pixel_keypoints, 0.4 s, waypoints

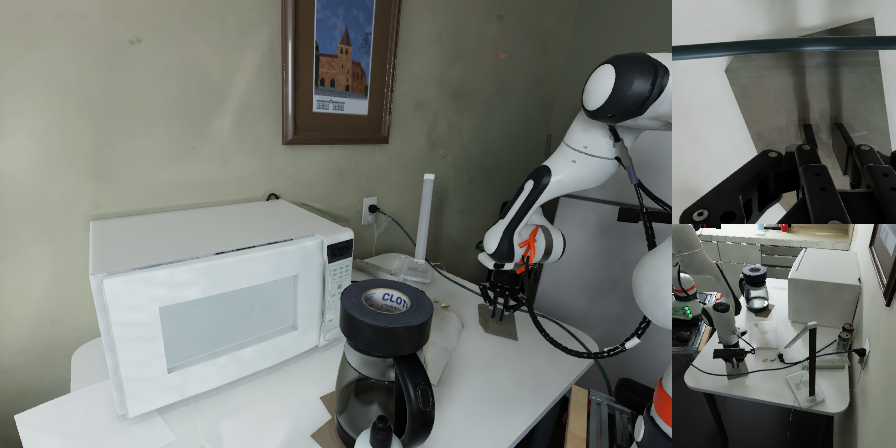R 488 275 983, -3 94 33, 77 23 -59, 20. Camera 551, 4 -95 -30

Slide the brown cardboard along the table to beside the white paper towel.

R668600471655652465666658470
